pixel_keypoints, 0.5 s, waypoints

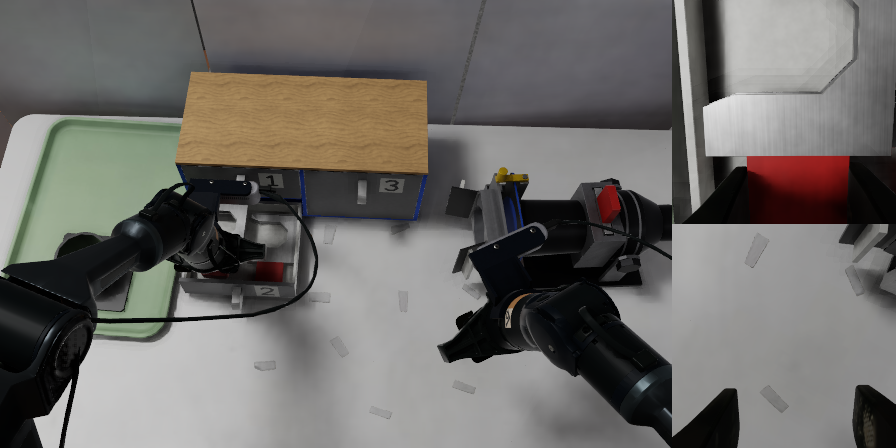R 179 118 814, -15 15 98, 90 -38 19, 49. L -176 52 989, 2 25 97, 100 4 -3, 40. Camera 956, 0 -45 -90

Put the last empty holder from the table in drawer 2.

L366537519389562518376562516
